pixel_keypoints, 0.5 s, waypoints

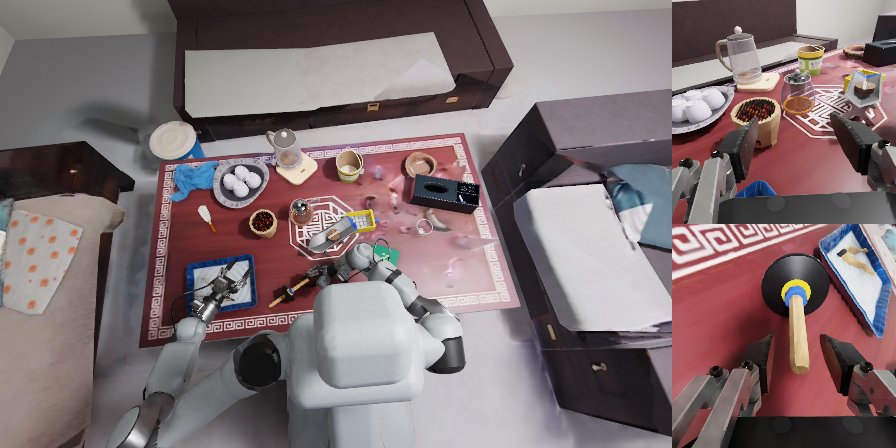R -135 247 1352, -79 38 48, -57 -73 -37, 42. L -352 152 1224, 45 -69 56, 88 44 -17, 61. Camera 1411, 0 -37 -93

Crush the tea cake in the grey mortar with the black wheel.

R489574501471593499464582502 L388597500419567499399551501
